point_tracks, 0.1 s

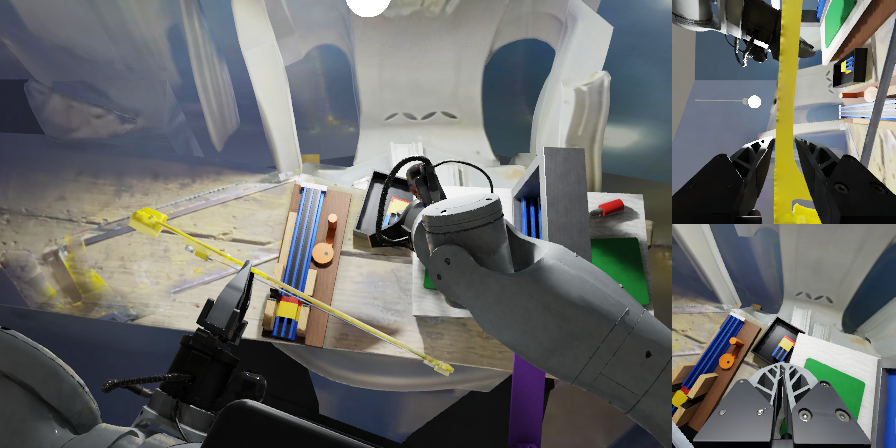R 104 -6 900, -11 -15 98, 97 -24 7, 0. L -109 61 808, 40 -88 28, -1 30 95, 25. Camera 992, 0 -29 -96
0: (436.1, 234.0, 0.782)
1: (406.0, 221.1, 0.900)
2: (420.3, 217.5, 0.901)
10: (200.8, 367.4, 0.775)
11: (248.0, 278.4, 0.829)
12: (243.5, 270.0, 0.787)

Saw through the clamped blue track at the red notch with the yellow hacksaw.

0: (436.2, 233.6, 0.782)
1: (406.1, 220.7, 0.900)
2: (420.4, 217.1, 0.901)
10: (202.1, 368.6, 0.773)
11: (244.2, 275.8, 0.818)
12: (242.1, 271.9, 0.798)
